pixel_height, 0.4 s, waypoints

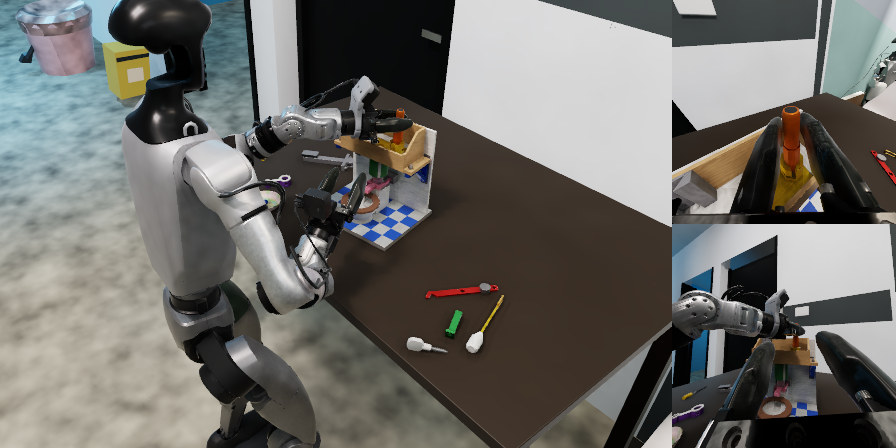R 22 584 920, 40 -53 74, 83 -14 -55, 47. L 133 546 1069, 97 8 24, 24 2 -97, 16. Camera 783, 0 60 80, 100 0 0

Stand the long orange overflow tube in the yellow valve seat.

R347177199501500500500 L402128221498537506484
